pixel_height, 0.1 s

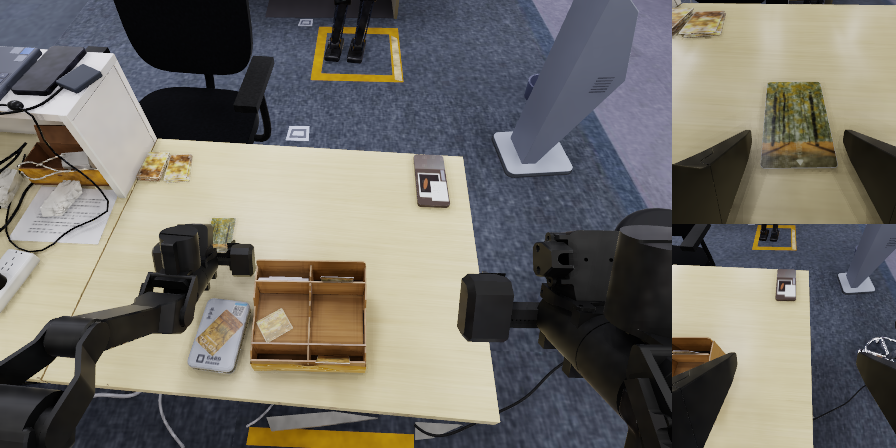R 213 392 195, 2 65 76, 100 -1 -2, 86. L -251 681 423, 1 54 84, 100 1 -2, 67. Camera 696, 0 82 57, 100 0 0

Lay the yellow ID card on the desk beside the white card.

R527281304500500500500 L213242027500500500500
